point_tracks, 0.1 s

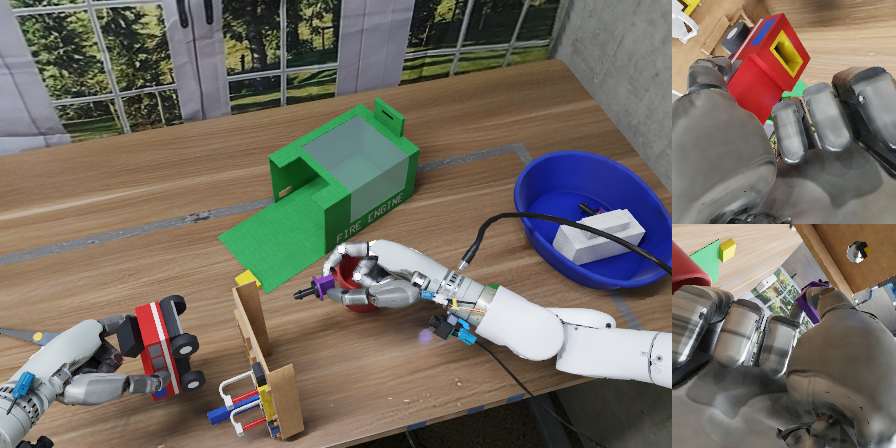R -12 88 819, -90 43 10, 30 77 -57, 5, tips -50 -154 229, -49 -168 230, -23 -143 136, -2 -144 133, 17 -151 126. L -221 175 730, 68 39 63, -41 -50 76, 46, tips -80 138 220, -88 205 222, -45 148 126, -24 150 123, -4 157 116. Camera 852, 0 -61 -79
0: (405.5, 250.9, 0.808)
1: (324.9, 280.0, 0.826)
2: (330.1, 294.7, 0.812)
3: (-0.050, -0.154, 0.229)
4: (-0.049, -0.168, 0.230)
5: (-0.023, -0.143, 0.136)
6: (-0.002, -0.144, 0.133)
7: (0.017, -0.151, 0.126)
10: (65.5, 339.5, 0.655)
11: (153.9, 347.2, 0.755)
12: (163.6, 383.5, 0.705)
13: (-0.080, 0.138, 0.220)
14: (-0.088, 0.205, 0.222)
15: (-0.045, 0.148, 0.126)
16: (-0.024, 0.150, 0.123)
17: (-0.004, 0.157, 0.116)

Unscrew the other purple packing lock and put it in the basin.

0: (416.8, 225.0, 0.809)
1: (339.4, 260.6, 0.832)
2: (343.8, 271.5, 0.820)
3: (-0.051, -0.154, 0.229)
4: (-0.049, -0.167, 0.230)
10: (57.5, 323.7, 0.643)
11: (152.3, 344.6, 0.726)
12: (155.6, 358.1, 0.707)
14: (-0.088, 0.204, 0.222)
